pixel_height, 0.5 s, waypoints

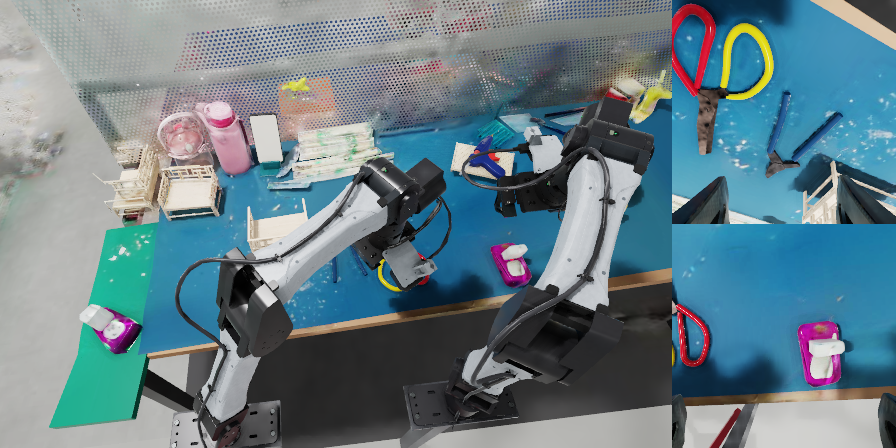R 330 580 438, -5 92 40, 99 1 11, 96. L 67 666 387, -1 98 18, -80 10 -59, 53. Camera 847, -2 83 56, 100 2 0

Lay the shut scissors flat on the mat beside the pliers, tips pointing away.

R525202266500500500501 L380252180500500500501
